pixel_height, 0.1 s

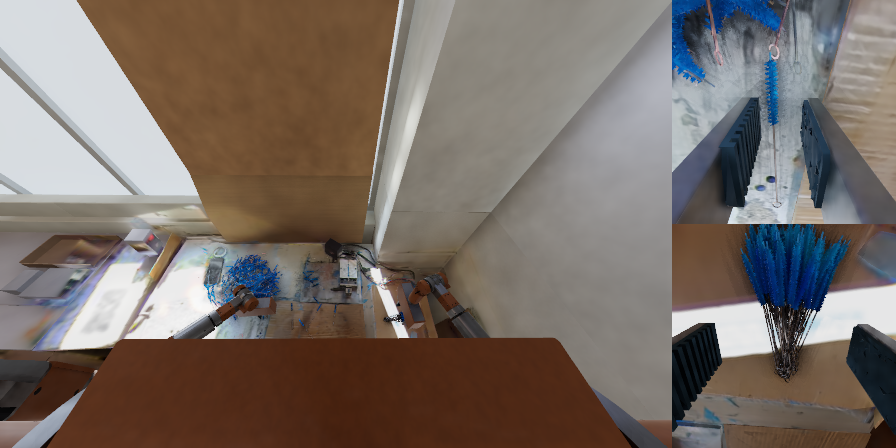R 294 908 262, 0 100 0, 10 0 -100, 70. L -352 957 268, 0 100 -1, 100 0 7, 22. Base. Camera 985, 0 75 66, 100 1 0

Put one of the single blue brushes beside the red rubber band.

R402313077500500500499 L263316025500500500501
